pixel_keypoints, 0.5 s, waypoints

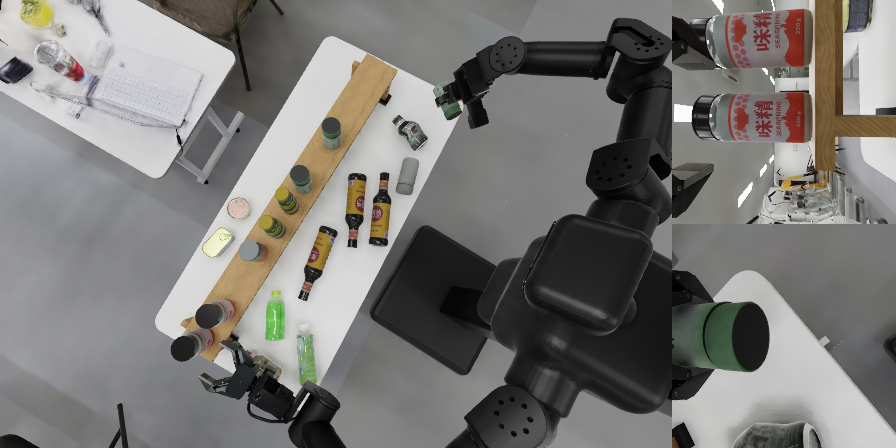R 370 -416 1116, -8 -7 99, -93 37 -5, 50. L -320 343 849, -87 -49 6, -50 86 -13, 86. Camera 1124, 0 -14 -99

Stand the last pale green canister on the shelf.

R639279444624304452610307446 L415736500365726500386674499
